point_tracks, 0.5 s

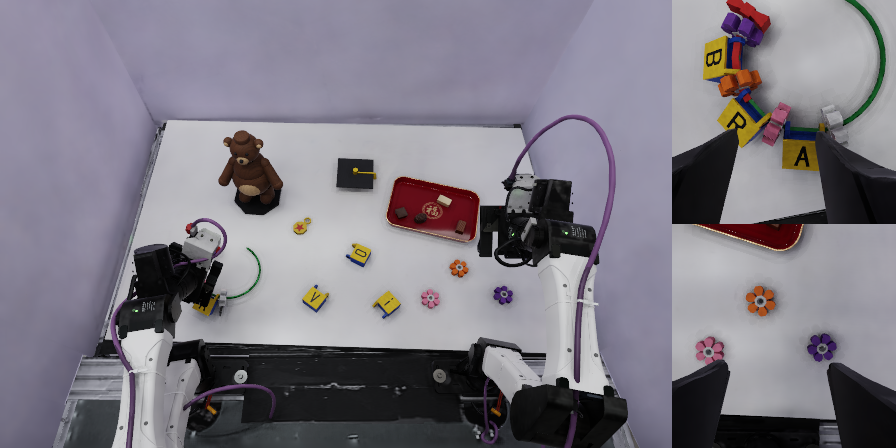R 342 45 852, -1 -7 100, 100 -1 1, 69. L -305 118 904, 12 -26 96, 91 40 0, 57. Camera 949, 0 -52 -86
0: (526.9, 253.7, 0.733)
1: (478.4, 245.8, 0.852)
2: (521.1, 245.5, 0.853)
10: (171.4, 301.0, 0.788)
11: (214.5, 284.4, 0.904)
12: (182.7, 270.3, 0.904)

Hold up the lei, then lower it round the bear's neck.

0: (526.9, 253.6, 0.733)
1: (478.2, 245.9, 0.852)
2: (521.2, 245.5, 0.853)
10: (172.4, 316.9, 0.797)
11: (216.4, 301.7, 0.911)
12: (185.9, 286.3, 0.915)
